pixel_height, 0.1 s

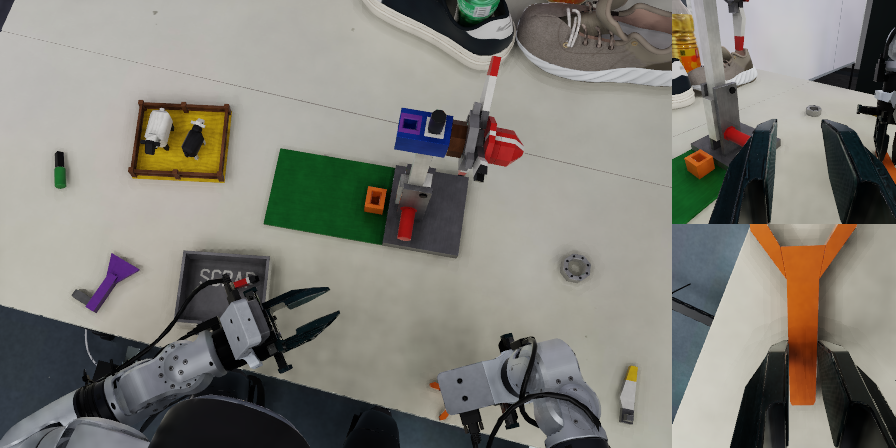R 193 930 63, -20 98 -6, -24 1 97, 15. L -12 794 147, 91 -9 40, 40 -2 -92, 26. Camera 947, 0 96 29, 100 0 0

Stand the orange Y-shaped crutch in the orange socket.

R488388027500500500487 L325305153500500500500
